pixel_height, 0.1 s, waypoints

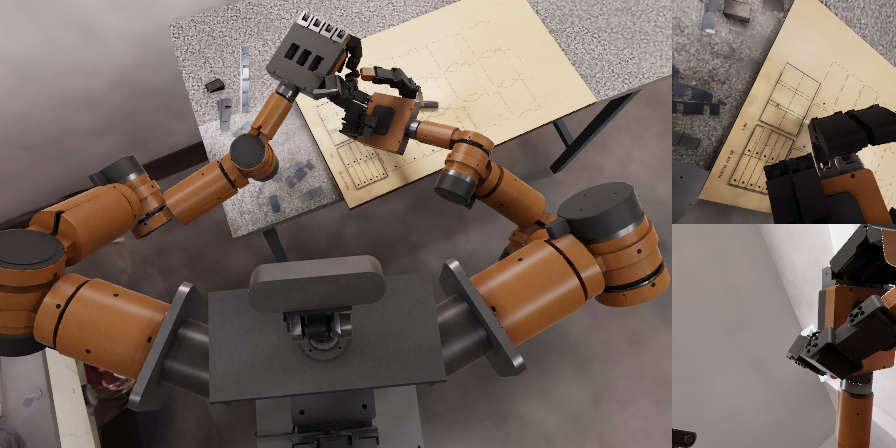R 21 1003 666, -53 -83 17, 85 -51 14, 57, tips -96 -73 150, -108 -130 151, -84 -149 151, -37 -90 44, -19 -109 35. L 23 997 685, 46 88 10, -4 -9 100, 16, tips -96 81 142, -91 106 140, -58 109 135, -37 91 42, -19 109 34. Camera 1264, -1 95 31, 100 1 0

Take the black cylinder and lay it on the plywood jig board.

R351081261501499499487t500499499i507509499m507509498r499499498l500500499 L352072266500500500499t501500500i500500500r500500500l500500500
